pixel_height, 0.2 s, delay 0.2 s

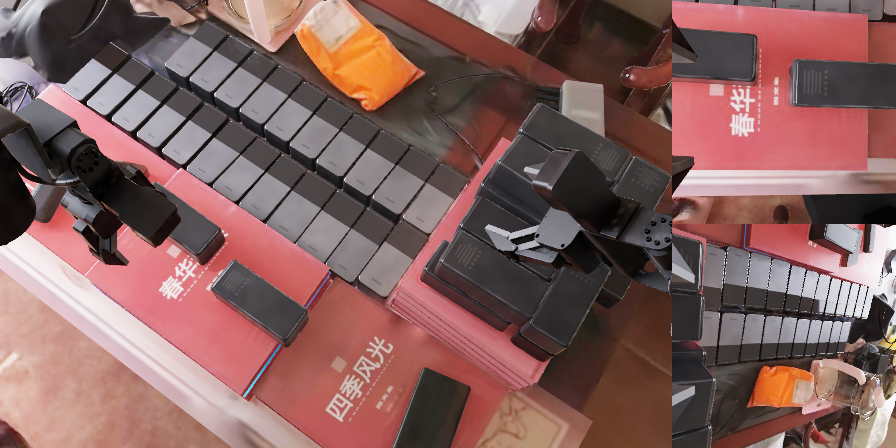R 204 692 309, -48 68 55, 56 -25 79, 74. L -256 799 313, 14 99 -10, -57 0 -82, 69. Camera 994, 0 92 38, 100 0 0

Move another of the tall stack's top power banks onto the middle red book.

R592174332509506494501 L139235195500500500499
